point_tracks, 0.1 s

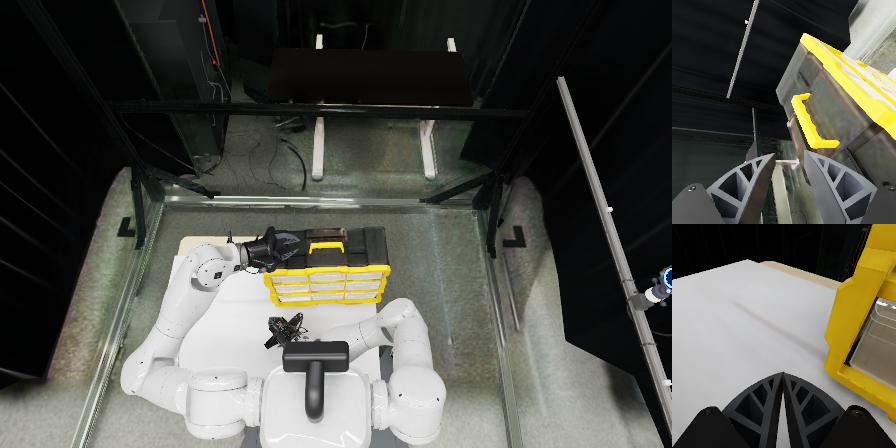R -225 343 1372, -60 -29 75, 73 -59 35, 0. L -119 59 1134, 80 -16 58, -21 83 52, 34. Camera 1409, 1 -51 -86
0: (289.6, 338.2, 1.282)
1: (270.2, 322.9, 1.369)
2: (274.6, 319.0, 1.376)
10: (257.7, 252.5, 1.064)
11: (293.9, 251.4, 1.148)
12: (296.8, 236.6, 1.120)

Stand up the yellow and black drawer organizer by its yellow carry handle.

0: (289.7, 338.4, 1.282)
1: (270.3, 323.1, 1.369)
2: (274.8, 319.2, 1.376)
10: (246.0, 248.5, 1.067)
11: (283.6, 249.8, 1.148)
12: (286.9, 235.0, 1.119)
